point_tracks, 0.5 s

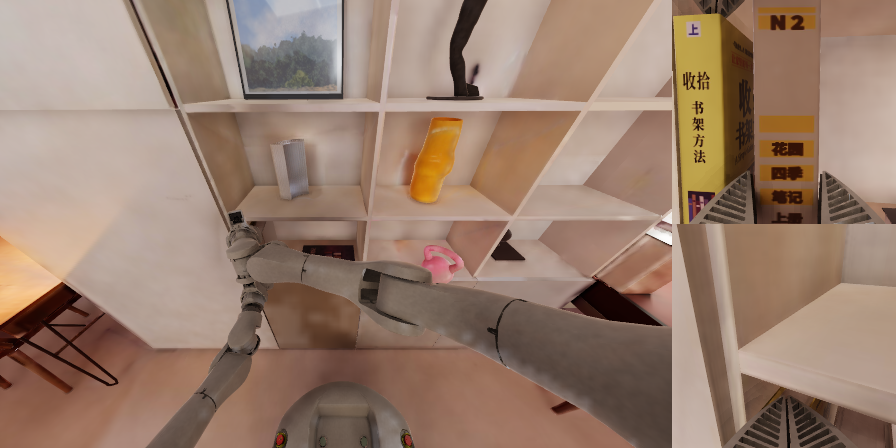R -357 12 722, -45 -21 87, 88 -29 39, 0. L -301 133 801, -13 -58 80, 99 -7 10, 51. Base. Camera 717, 0 -81 -59
0: (243.9, 235.4, 0.618)
1: (240.2, 227.9, 0.718)
2: (245.7, 226.4, 0.726)
10: (259.6, 278.1, 0.705)
11: (273.9, 254.4, 0.805)
12: (256.6, 255.9, 0.797)
base: (0.000, 0.000, 0.000)

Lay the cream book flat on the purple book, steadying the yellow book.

0: (243.9, 236.7, 0.619)
1: (240.3, 229.5, 0.720)
2: (245.8, 228.0, 0.728)
10: (258.8, 281.1, 0.694)
11: (268.2, 257.2, 0.792)
12: (260.7, 258.0, 0.789)
